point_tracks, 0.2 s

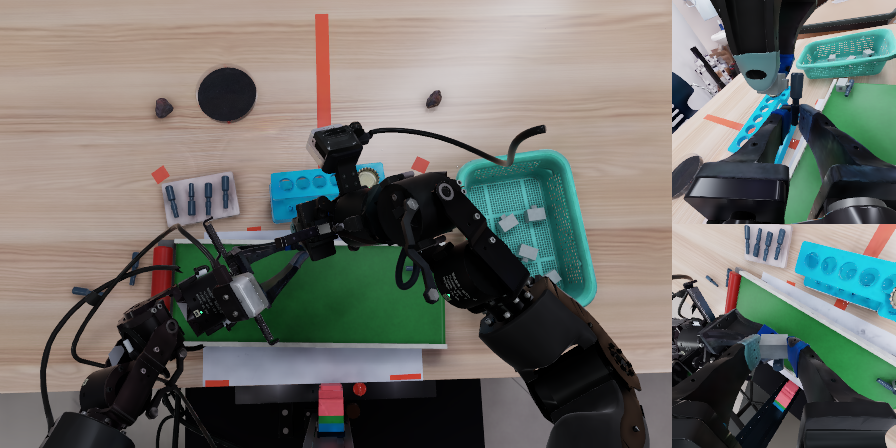R -31 3 704, -55 9 83, 79 -26 55, 23. L -45 32 732, 85 -47 22, 44 88 17, 7. Camera 856, 1 -17 -99
0: (371.9, 216.4, 0.605)
1: (293.6, 231.9, 0.692)
2: (324.5, 221.9, 0.716)
10: (207.4, 301.4, 0.706)
11: (303.2, 260.7, 0.734)
12: (292.9, 240.9, 0.730)

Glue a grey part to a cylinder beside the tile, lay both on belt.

0: (371.8, 216.5, 0.605)
1: (297.4, 230.7, 0.695)
2: (320.9, 223.1, 0.713)
10: (200.3, 302.5, 0.689)
11: (297.0, 265.1, 0.731)
12: (290.6, 249.8, 0.728)
